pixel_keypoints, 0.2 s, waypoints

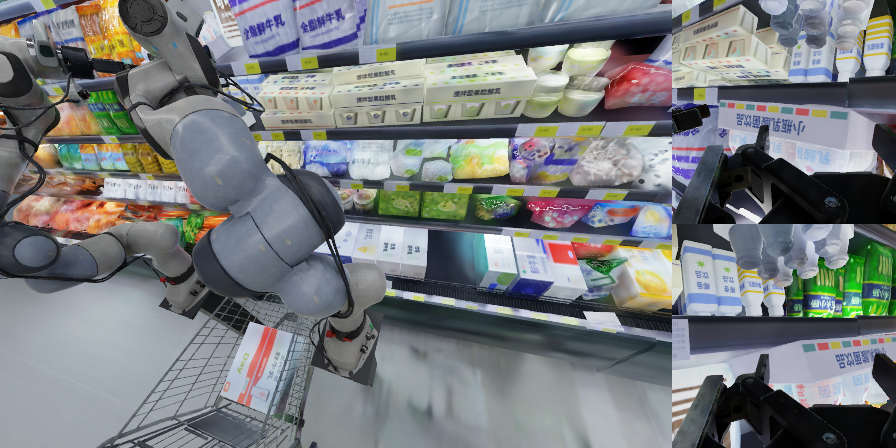R -413 -442 711, -31 -30 90, -93 29 -22, 87. L -583 -463 758, 81 -21 55, -58 -43 69, 88. Camera 442, -18 -62 -76

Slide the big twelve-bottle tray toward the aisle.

R348242544377255537335264532 L267258532317265526319266529
